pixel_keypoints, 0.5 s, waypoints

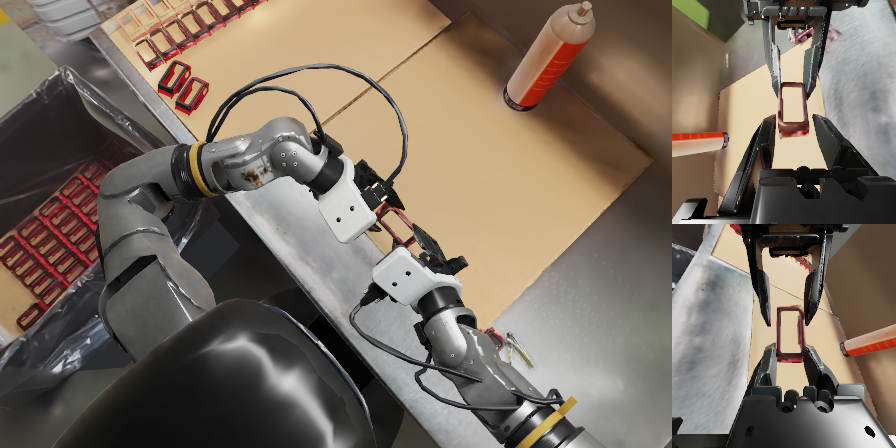R 94 18 608, -23 -68 70, 69 -62 -38, 27. L 66 -11 608, 72 44 54, -67 64 37, 39. Camera 693, 0 -26 -96

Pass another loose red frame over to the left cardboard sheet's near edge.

R606630500561533497581507503 L486420499542500493561476508
